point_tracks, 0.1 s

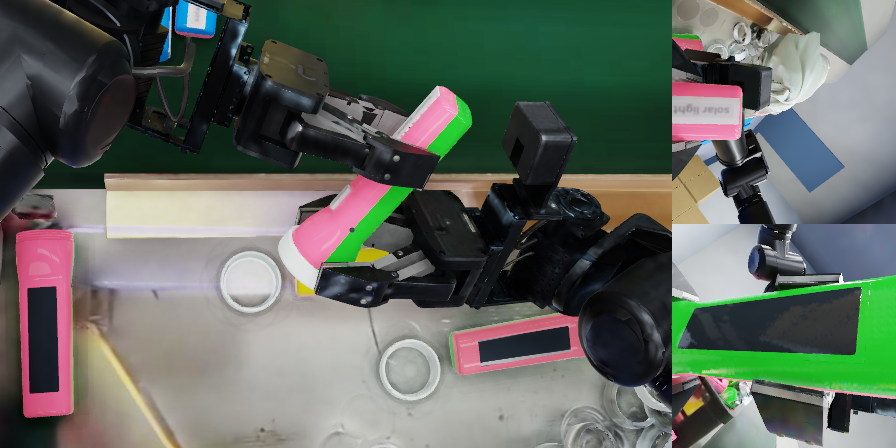R -13 20 686, -93 1 -38, -29 -65 70, 54. L 53 -50 648, 92 33 21, 2 49 -87, 42. Camera 868, 19 -22 -96
0: (460.9, 248.1, 0.731)
1: (333.4, 285.8, 0.660)
2: (305.4, 218.0, 0.712)
10: (249.9, 90.9, 0.623)
11: (415.9, 171.6, 0.621)
12: (407.7, 134.6, 0.675)

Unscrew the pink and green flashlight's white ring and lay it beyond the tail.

0: (460.9, 248.1, 0.731)
1: (325.3, 266.1, 0.674)
2: (312.7, 235.6, 0.698)
10: (249.9, 91.1, 0.623)
11: (413.1, 158.5, 0.639)
12: (410.4, 146.6, 0.657)
